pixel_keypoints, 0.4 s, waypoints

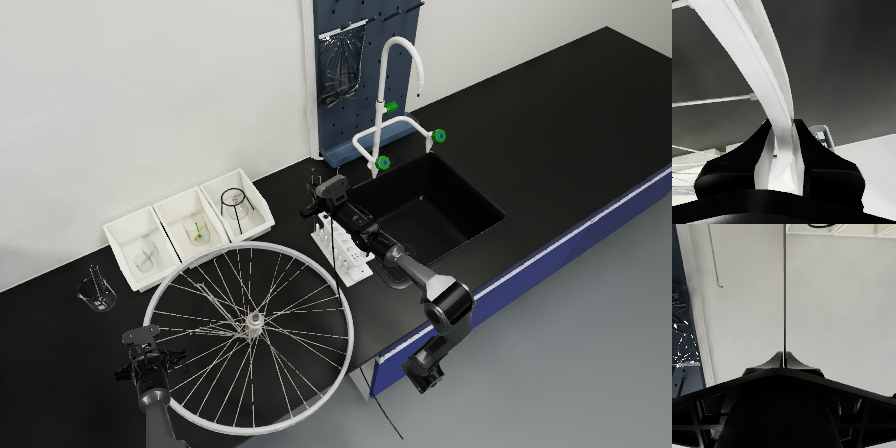R -67 -103 1183, -64 -59 49, -77 50 -40, 1. L -476 349 1126, -40 12 91, -88 23 -42, 14. Camera 1235, 0 -62 -79

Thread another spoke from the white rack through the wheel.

R490503479457467475454470476 L315717500309707501319702499
